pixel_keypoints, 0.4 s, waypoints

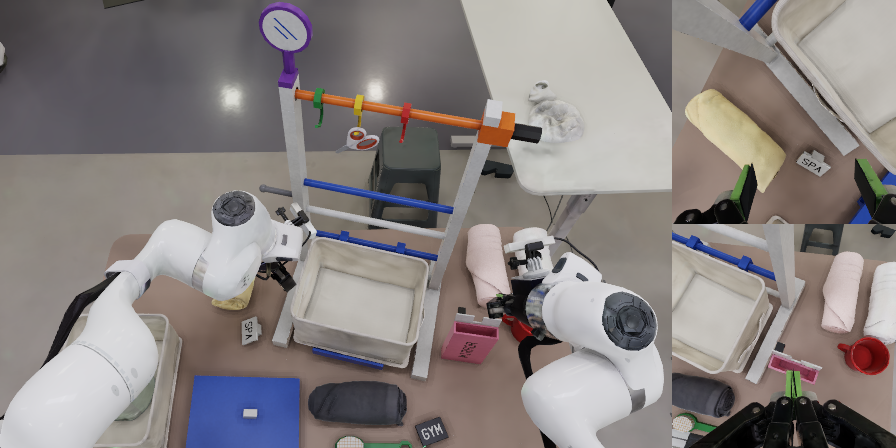R 311 143 961, -13 6 99, 97 -19 14, 0. L -137 102 1144, 9 37 93, 65 68 -33, 87. Camera 1233, 0 -55 -84

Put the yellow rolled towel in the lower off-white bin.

R698623500660615500670612500 L399537574431566579394544562
